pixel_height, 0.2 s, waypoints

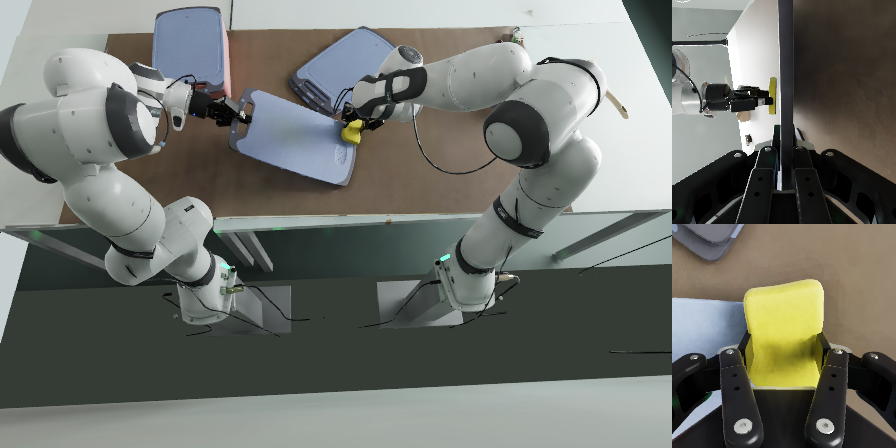R 65 999 727, -37 93 4, 92 38 -12, 51. L -258 903 685, 91 40 -7, -40 92 5, 8. Camera 1041, 1 93 36, 100 -1 0

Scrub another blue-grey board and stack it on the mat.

R330130031500499500460 L247120139500500501492
